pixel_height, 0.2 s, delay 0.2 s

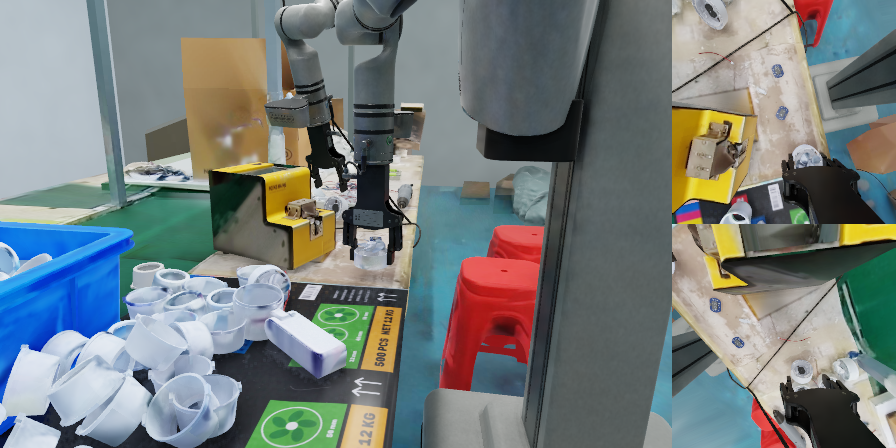R -12 187 1017, 19 95 24, -79 0 62, 62. L 56 234 696, 1 100 0, 93 0 -38, 52. Camera 274, 0 26 96, 100 0 0

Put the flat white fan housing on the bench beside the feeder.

R330184086500500500501 L373252040501500500487
